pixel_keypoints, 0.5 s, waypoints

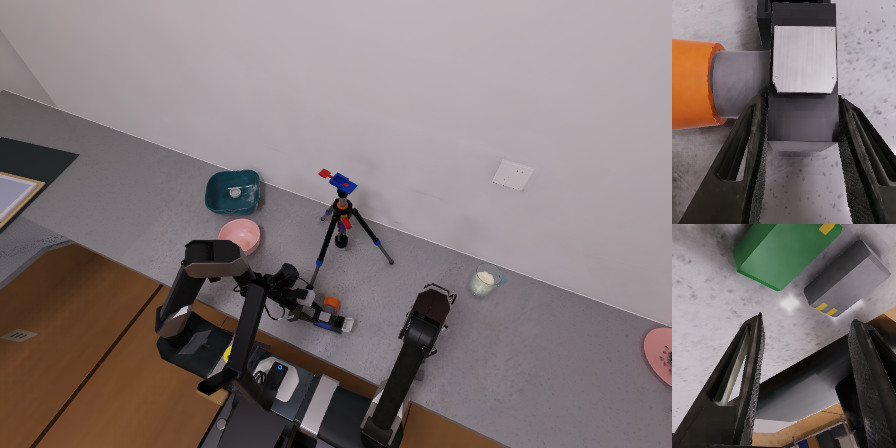R 231 396 1077, -9 86 51, 48 49 -73, 40. L -61 288 1143, 78 55 31, -33 77 -55, 32. Camera 1152, 0 -59 -81

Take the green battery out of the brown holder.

R585655499569698477585698521 L450608500480640508482632492
